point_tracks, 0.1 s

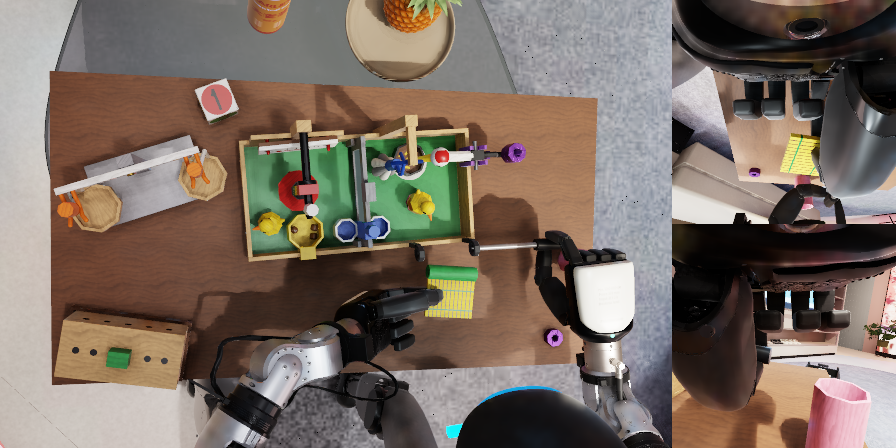R 316 26 873, -18 -72 67, -5 69 72, 13, tips -30 -83 201, -27 -112 212, -11 -72 124, 12 -75 124, 33 -86 130. L 146 97 829, 94 -29 17, -19 -3 98, 4, tips 3 91 194, 4 112 201, 10 76 122, 32 81 120, 54 87 122. Camera 1016, 18 4 -98
0: (583.0, 306.1, 0.792)
1: (549.1, 233.9, 0.861)
2: (542.2, 248.5, 0.885)
3: (-0.030, -0.083, 0.201)
4: (-0.027, -0.112, 0.212)
5: (-0.011, -0.072, 0.124)
6: (0.012, -0.075, 0.124)
7: (0.033, -0.086, 0.130)
10: (359.6, 318.6, 0.808)
11: (434.8, 290.4, 0.841)
12: (440.9, 292.8, 0.817)
13: (0.003, 0.091, 0.194)
14: (0.004, 0.112, 0.201)
15: (0.010, 0.076, 0.122)
16: (0.032, 0.081, 0.120)
17: (0.054, 0.087, 0.122)

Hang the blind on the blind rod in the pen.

0: (587.2, 304.6, 0.789)
1: (552.6, 234.1, 0.860)
2: (548.0, 242.8, 0.875)
10: (359.5, 318.1, 0.808)
11: (435.1, 290.1, 0.839)
12: (440.2, 292.1, 0.820)
